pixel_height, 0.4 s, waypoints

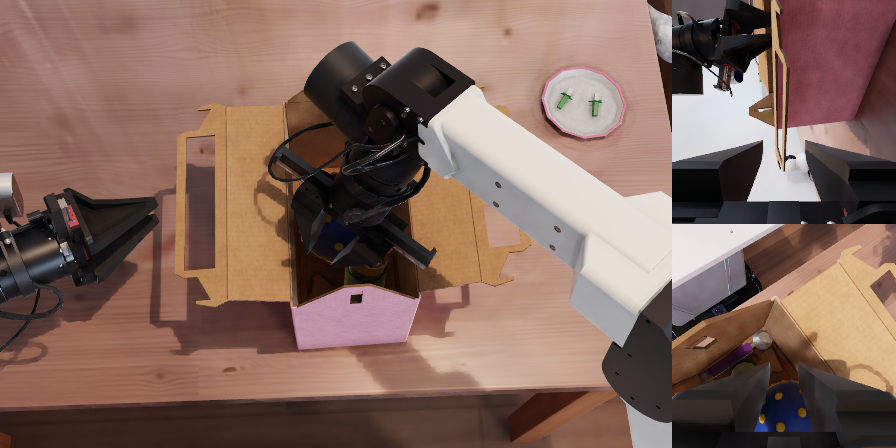R -12 728 273, -38 89 -25, -81 -18 56, 25. L -183 711 308, 86 17 47, -17 98 -3, 37. Camera 885, 0 92 39, 100 0 0

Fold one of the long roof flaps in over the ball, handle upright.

R333215243510500510501 L146216174500500500499
